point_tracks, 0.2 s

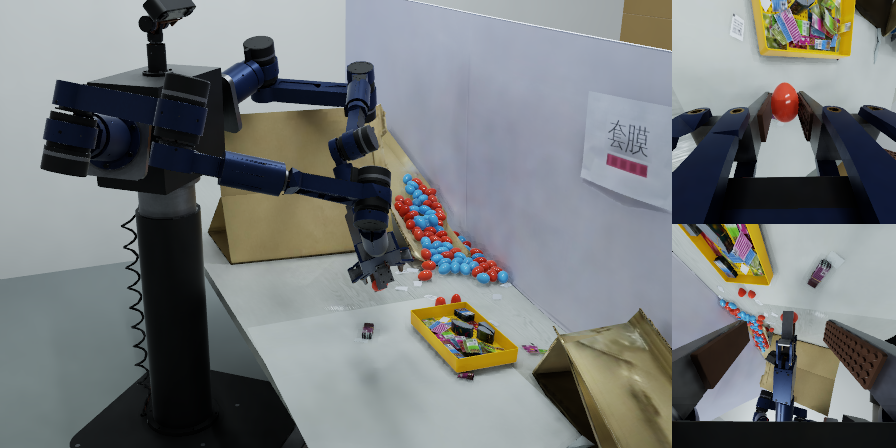R 99 106 1716, 12 34 93, -94 34 -1, 71. L 99 138 1838, 29 95 -15, 19 -21 -96, 25. Camera 868, 0 -94 -34
0: (378.6, 256.4, 1.604)
1: (402.2, 266.2, 1.716)
2: (362.3, 280.7, 1.715)
10: (363.7, 234.4, 1.856)
11: (381.6, 282.6, 1.816)
12: (376.9, 285.3, 1.860)

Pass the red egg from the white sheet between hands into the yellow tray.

0: (379.1, 260.9, 1.630)
1: (401.5, 269.6, 1.743)
2: (363.0, 285.0, 1.741)
10: (362.7, 236.1, 1.844)
11: (382.2, 281.8, 1.793)
12: (382.1, 285.2, 1.826)
